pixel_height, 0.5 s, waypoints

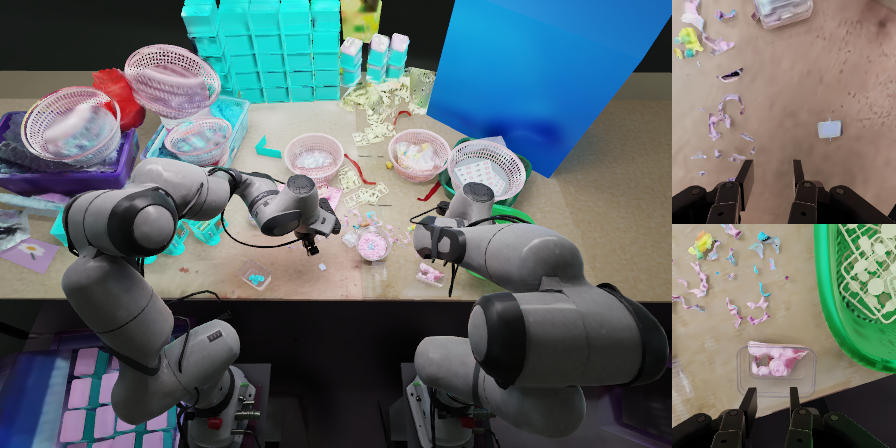R 314 1016 493, 0 100 0, 94 0 -33, 31. L -94 1087 571, -1 100 0, 42 1 -91, 36. Camera 1146, 0 85 52, 100 0 0

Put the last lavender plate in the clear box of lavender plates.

R440260129500500500499 L319260050499487499499
